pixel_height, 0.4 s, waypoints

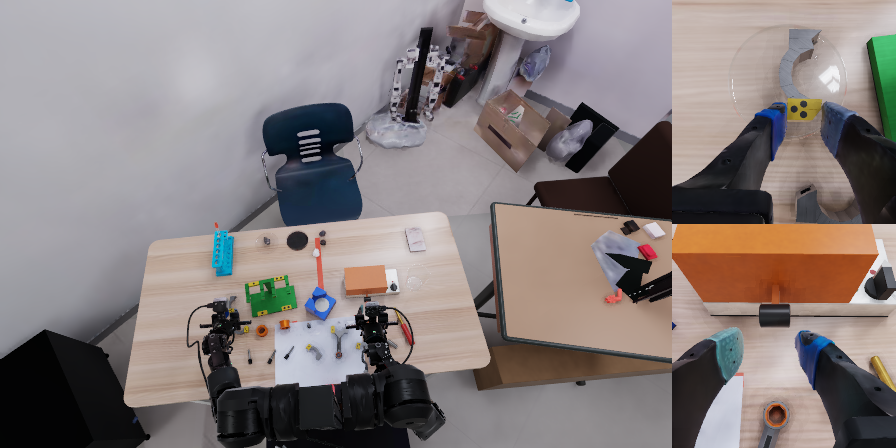R 82 1177 354, -7 52 85, 100 0 8, 33. L -391 1220 353, -4 71 71, 100 -1 7, 21. Camera 1251, -2 87 50, 100 2 0

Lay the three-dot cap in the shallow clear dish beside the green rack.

R369306074498500500501 L232312018500500501479
